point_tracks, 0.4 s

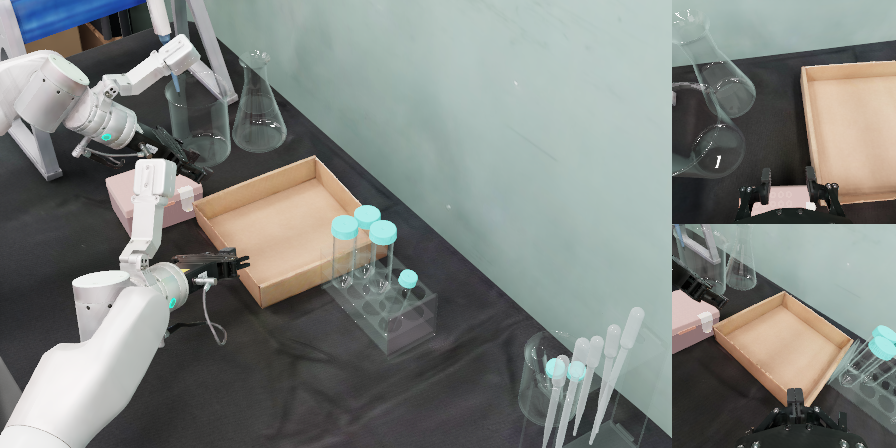R -136 40 1346, 42 -23 88, 91 1 -42, 0. L -201 -86 1519, 61 29 74, 49 59 -64, 39. Camera 1035, 0 -74 -67
0: (175.9, 281.9, 1.240)
1: (221.1, 255.8, 1.350)
2: (234.8, 256.1, 1.341)
10: (131.9, 133.7, 1.431)
11: (203.7, 175.2, 1.500)
12: (186.9, 152.3, 1.538)

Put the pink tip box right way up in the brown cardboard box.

0: (143.5, 239.8, 1.302)
1: (179.6, 226.8, 1.419)
2: (193.2, 226.4, 1.412)
10: (104.5, 119.2, 1.431)
11: (182.0, 155.2, 1.498)
12: (159.2, 146.2, 1.538)
